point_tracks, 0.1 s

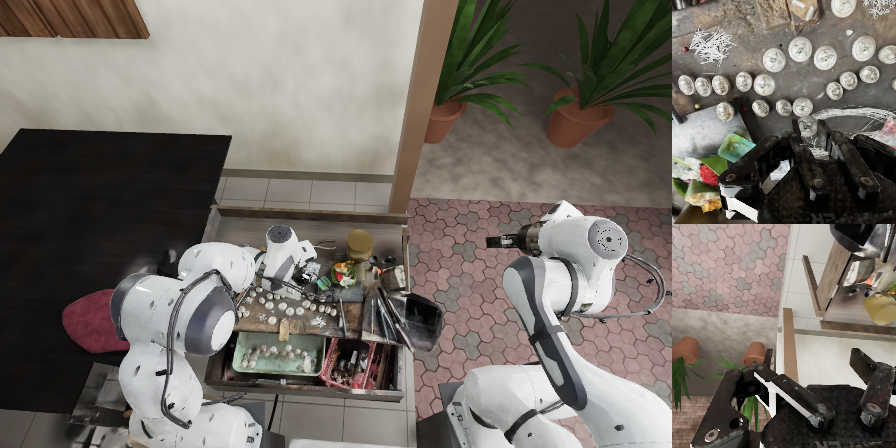R 444 43 950, -3 5 100, -100 8 -4, 88. L -143 210 1285, 3 54 84, -95 -24 19, 27. Camera 1240, -2 -54 -84
0: (532.5, 240.1, 0.830)
1: (526.2, 238.9, 0.952)
2: (485.9, 242.1, 0.948)
10: (291.1, 268.7, 1.184)
11: (289.5, 281.6, 1.290)
12: (301.9, 285.3, 1.281)

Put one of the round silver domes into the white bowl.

10: (293.0, 257.9, 1.200)
11: (292.4, 271.7, 1.305)
12: (301.7, 274.9, 1.298)
